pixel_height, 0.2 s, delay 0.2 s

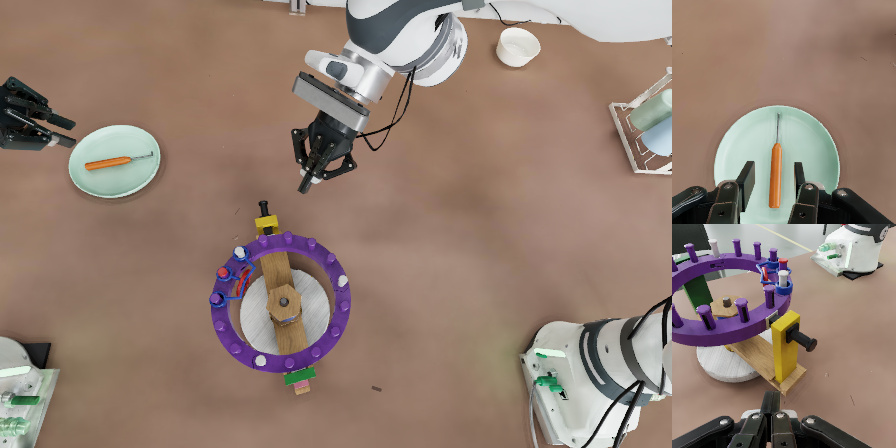R 3 552 305, -41 66 -63, -84 -1 54, 3. L -444 579 407, 56 82 16, 31 -3 -95, 38. Camera 706, 10 92 39, 99 -10 0

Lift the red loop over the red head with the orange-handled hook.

R306186154500500500499 L067132125501501500500
